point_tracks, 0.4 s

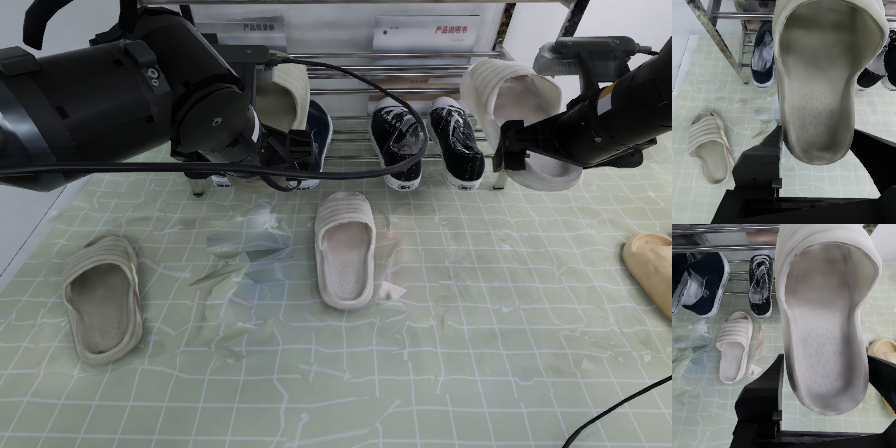R 251 -77 444, 1 15 99, 100 -2 -1, 92. L -94 -71 443, 1 8 100, 100 2 -1, 83. Camera 518, 0 -68 -73
0: (615.0, 116.9, 0.326)
1: (495.9, 161.4, 0.445)
2: (588.1, 159.8, 0.443)
10: (229.4, 133.6, 0.324)
11: (301.3, 166.4, 0.443)
12: (216.6, 165.1, 0.444)

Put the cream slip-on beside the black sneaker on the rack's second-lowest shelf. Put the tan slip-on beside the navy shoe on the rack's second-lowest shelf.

0: (624.4, 98.5, 0.325)
1: (517.7, 146.9, 0.444)
2: (575.7, 145.5, 0.445)
10: (241.0, 122.2, 0.319)
11: (295.9, 158.9, 0.437)
12: (244.1, 155.9, 0.440)
